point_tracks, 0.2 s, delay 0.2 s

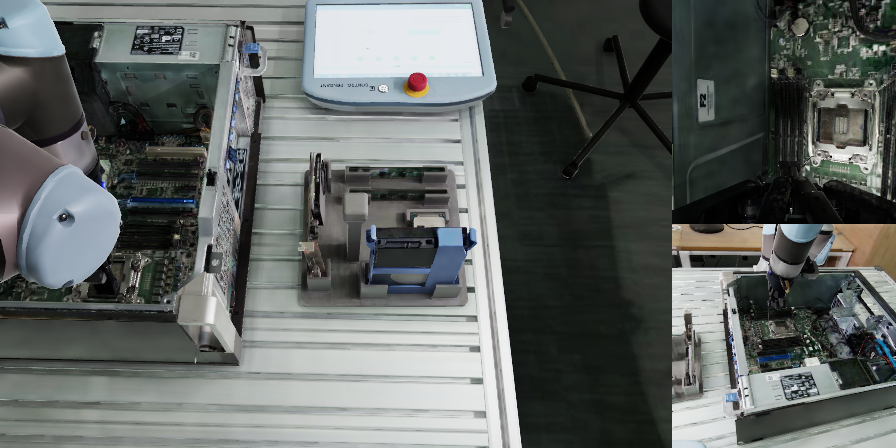R -267 68 672, 0 73 68, 2 -68 73, 0. Camera 734, -1 -46 -89
0: (72.7, 204.3, 0.591)
1: (101.7, 289.8, 0.665)
2: (107.1, 276.8, 0.679)

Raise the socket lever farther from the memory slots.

0: (79.0, 204.9, 0.592)
1: (106.4, 290.9, 0.665)
2: (111.8, 277.9, 0.680)
